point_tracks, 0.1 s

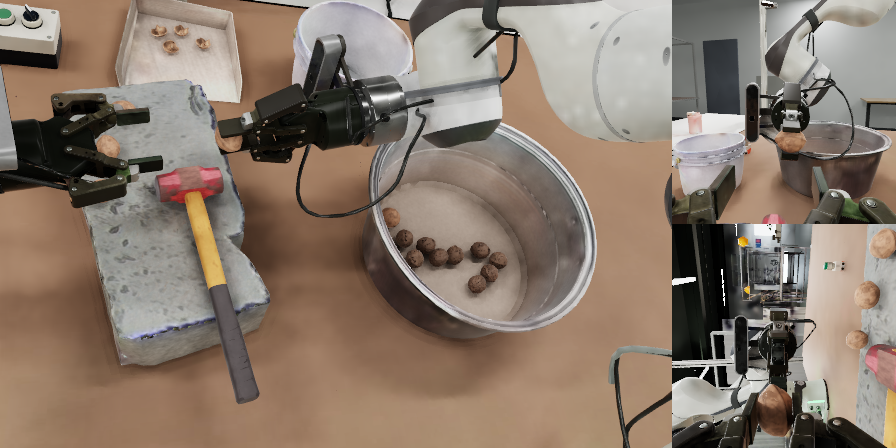R -131 -106 752, -92 21 -32, -21 44 87, 31. L -218 -99 728, 91 -18 38, 34 85 -41, 66. Camera 847, 25 -50 -83
0: (320.3, 121.2, 0.791)
1: (229.4, 124.8, 0.730)
2: (227.1, 148.4, 0.774)
10: (38.8, 153.0, 0.682)
11: (158.4, 169.0, 0.710)
12: (142.6, 110.9, 0.745)

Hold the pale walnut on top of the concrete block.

0: (290.6, 123.8, 0.797)
1: (198.5, 129.0, 0.743)
2: (197.3, 139.6, 0.759)
10: (39.0, 153.3, 0.682)
11: (158.5, 169.3, 0.710)
12: (142.8, 111.3, 0.745)
